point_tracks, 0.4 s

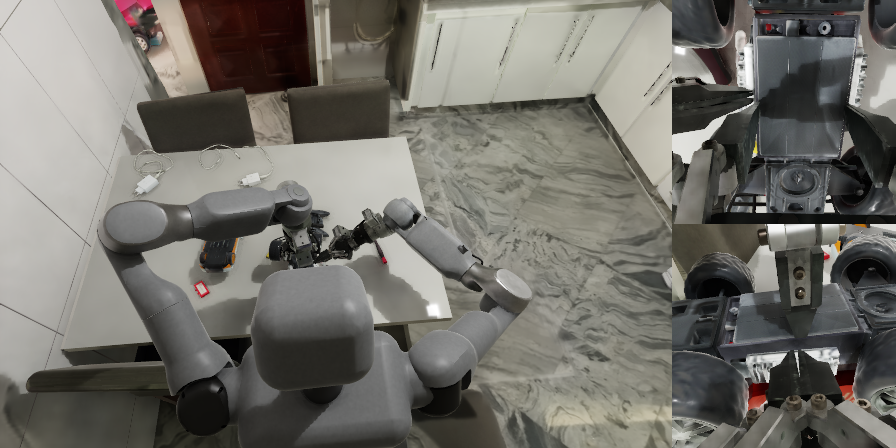R -64 117 1191, -85 49 21, -33 -79 52, 4. L -104 115 1172, 1 55 83, -95 27 -17, 55. Camera 1163, -1 -55 -84
0: (348.3, 243.2, 1.166)
1: (316.4, 265.1, 1.185)
2: (314.1, 258.5, 1.197)
10: (298.1, 241.6, 1.072)
11: (289.8, 265.3, 1.166)
12: (313.5, 258.2, 1.178)

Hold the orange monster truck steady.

0: (348.7, 243.6, 1.167)
1: (317.0, 265.5, 1.187)
2: (314.7, 259.1, 1.199)
10: (298.0, 240.9, 1.069)
11: (296.2, 262.8, 1.166)
12: (306.9, 259.6, 1.172)
